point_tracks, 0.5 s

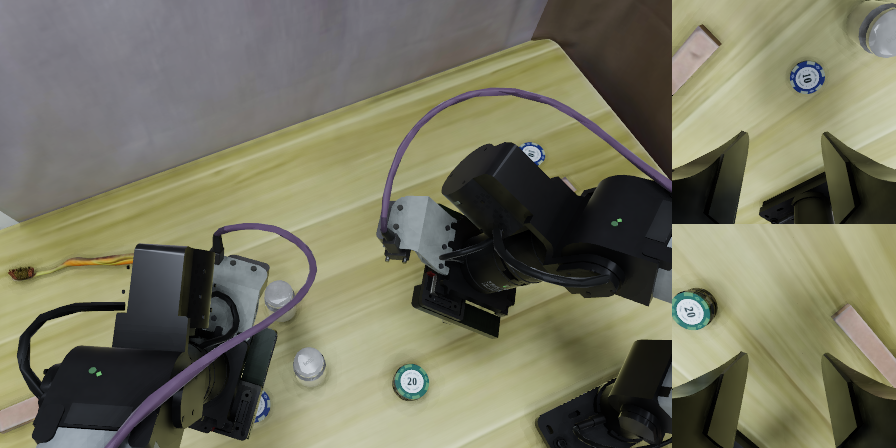R 133 77 639, -45 26 85, 23 -89 40, 60. L -126 178 583, 7 16 98, 96 26 -11, 60. Camera 702, 0 -43 -90
0: (532.8, 271.5, 0.537)
1: (447.9, 325.6, 0.623)
2: (458.5, 259.4, 0.655)
10: (173.4, 416.3, 0.465)
11: (251.0, 407.2, 0.579)
12: (178.5, 384.7, 0.588)

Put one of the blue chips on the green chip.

0: (574.5, 195.9, 0.546)
1: (486.1, 264.6, 0.627)
2: (489.5, 202.0, 0.662)
10: (202.5, 413.9, 0.513)
11: (274.3, 413.4, 0.622)
12: (214.3, 377.5, 0.638)
